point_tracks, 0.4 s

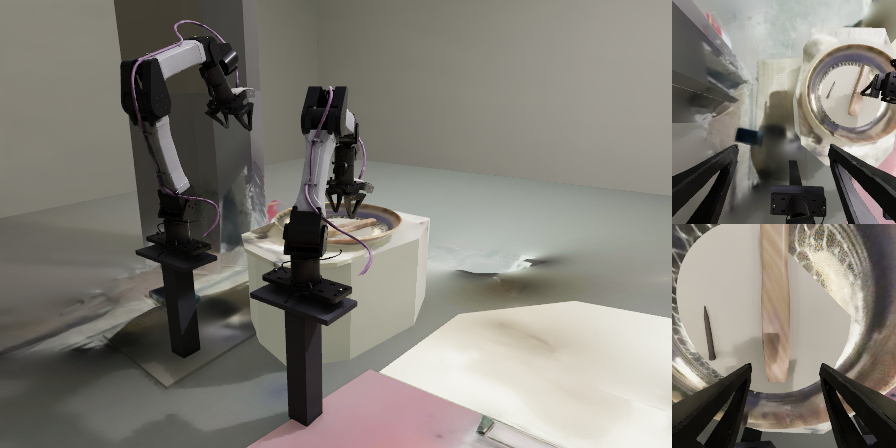R 23 -38 1387, -1 94 34, 62 27 -74, 69. L -295 -294 1393, 27 71 65, 82 19 -54, 90. Camera 455, 0 -96 -30
0: (344.1, 171.8, 1.346)
1: (334.3, 207.7, 1.419)
2: (353.3, 215.1, 1.354)
10: (219.9, 89.5, 1.314)
11: (250.4, 126.9, 1.363)
12: (224.6, 124.1, 1.422)

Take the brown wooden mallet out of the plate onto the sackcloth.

0: (341.8, 174.6, 1.360)
1: (332.8, 211.2, 1.428)
2: (350.7, 217.5, 1.360)
